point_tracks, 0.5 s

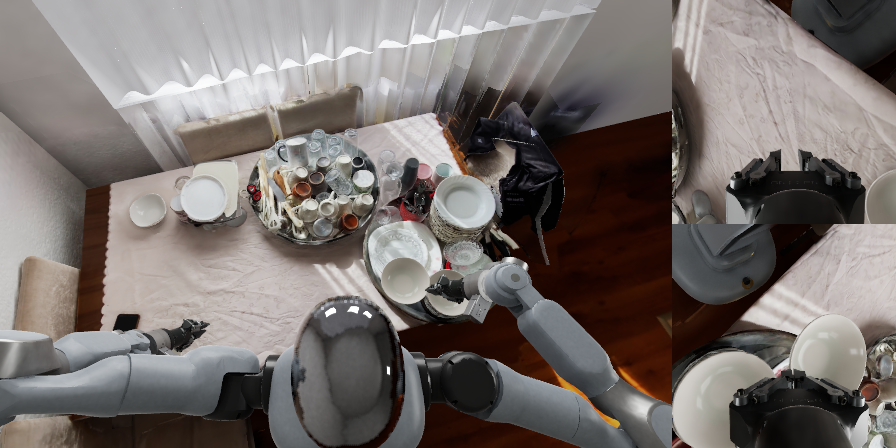R 272 197 1069, -39 20 90, -77 -60 -21, 2. L -397 316 1098, 27 7 96, -49 87 7, 22. Camera 1266, -2 -46 -89
0: (455.8, 289.0, 0.961)
1: (430.4, 292.7, 1.071)
2: (425.1, 288.5, 1.067)
10: (178.7, 336.8, 0.983)
11: (202.5, 333.7, 1.100)
12: (209.0, 322.0, 1.097)

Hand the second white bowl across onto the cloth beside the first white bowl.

0: (398.1, 274.9, 0.998)
1: (377.2, 283.3, 1.101)
2: (371.8, 281.0, 1.095)
10: (221.0, 302.3, 0.989)
11: (243.0, 305.5, 1.102)
12: (252.5, 296.6, 1.094)
